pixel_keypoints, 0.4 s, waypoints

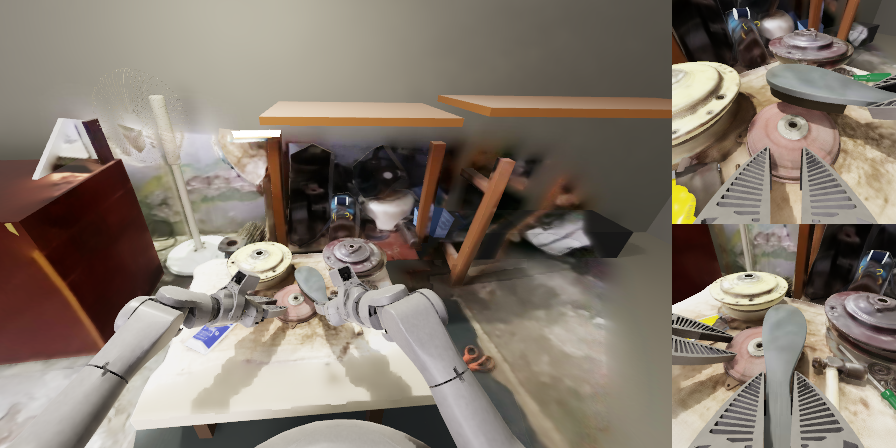R -34 225 778, -41 22 89, 85 -26 46, 34. L -174 248 819, 45 24 86, 81 31 -50, 39. Base. Camera 665, 1 -87 -50

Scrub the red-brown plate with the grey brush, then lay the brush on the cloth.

R506619500485617510491613490 L415626499451633497435617502 B500500500
